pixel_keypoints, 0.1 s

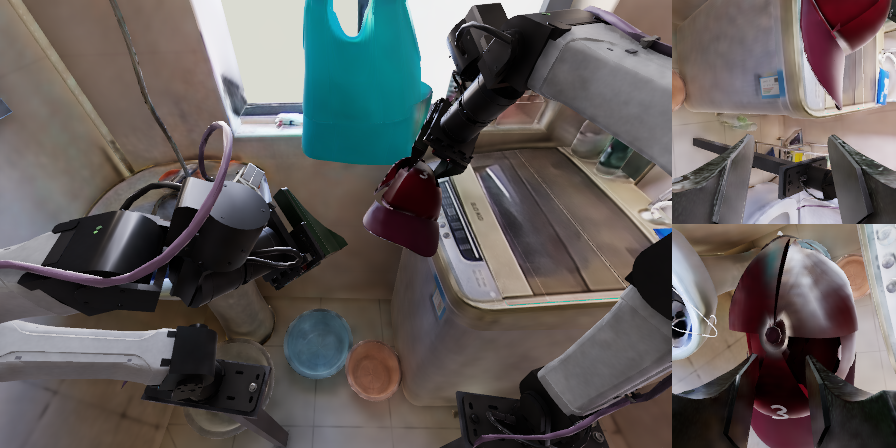R 161 -102 522, -16 24 96, 87 48 3, 39. L -18 39 419, 55 -23 80, 64 -49 -59, 60. Camera 1034, -3 -69 -73

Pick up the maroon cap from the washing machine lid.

R613383498575434497583444492 L440616507513525484486566497
